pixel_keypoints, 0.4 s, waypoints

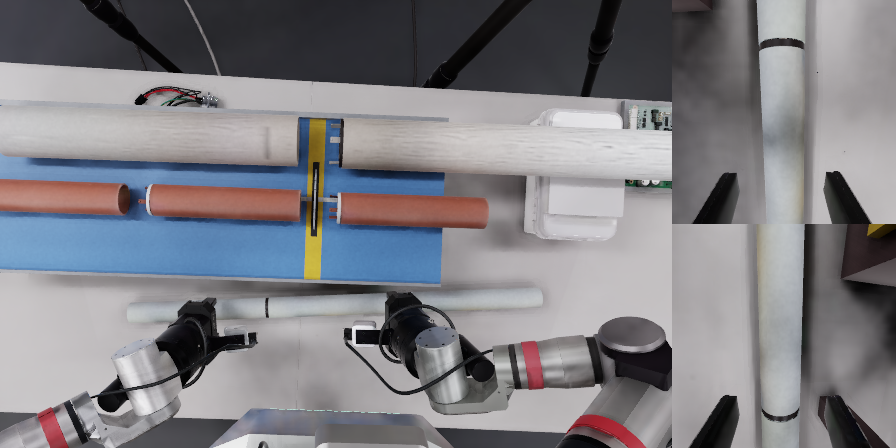R 116 176 1022, -22 -21 95, -3 -97 -22, 60. L -248 189 1015, 17 -22 96, 2 97 22, 60. Camera 1095, 2 2 -100

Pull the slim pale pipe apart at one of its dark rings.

R569655554549645547549595549 L357667555384654548380604550
